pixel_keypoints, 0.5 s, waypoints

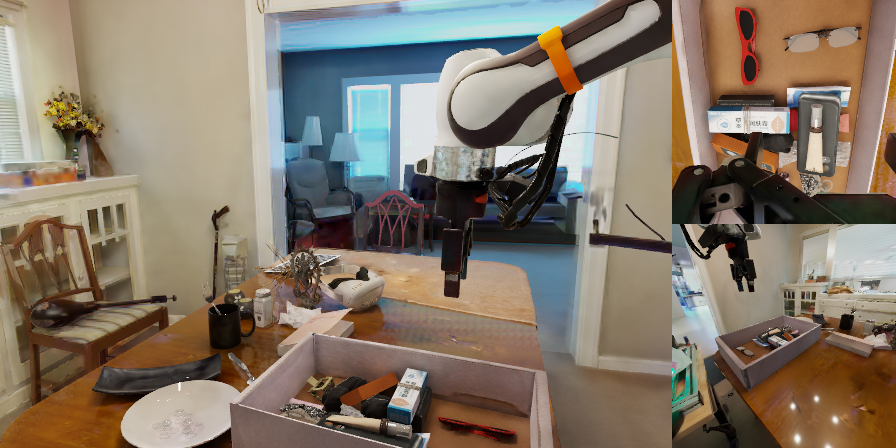R 188 99 708, 0 98 19, -37 18 -91, 87. Camera 539, -1 -98 -19

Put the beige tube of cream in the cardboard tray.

done
